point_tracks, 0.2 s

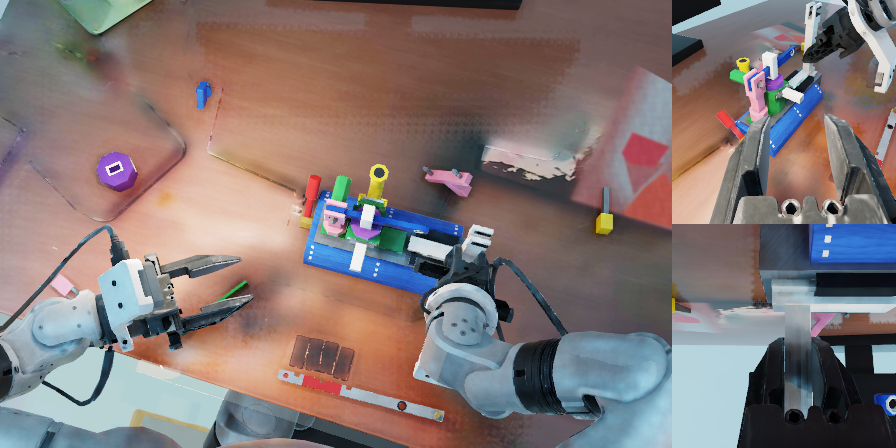R 142 32 902, 20 -49 85, -96 -27 7, 16. L -98 55 815, 94 -27 22, 33 91 -27, 36. Camera 961, 0 -23 -97
0: (460.0, 318.7, 0.799)
1: (484.0, 258.5, 0.900)
2: (451.5, 249.4, 0.903)
10: (113.1, 317.2, 0.788)
11: (244.1, 307.5, 0.808)
12: (227.4, 254.8, 0.823)

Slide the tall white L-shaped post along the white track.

0: (454.9, 317.5, 0.799)
1: (478.4, 257.3, 0.901)
2: (447.7, 248.7, 0.903)
10: (113.3, 317.2, 0.789)
11: (244.3, 307.6, 0.808)
12: (227.5, 254.6, 0.823)
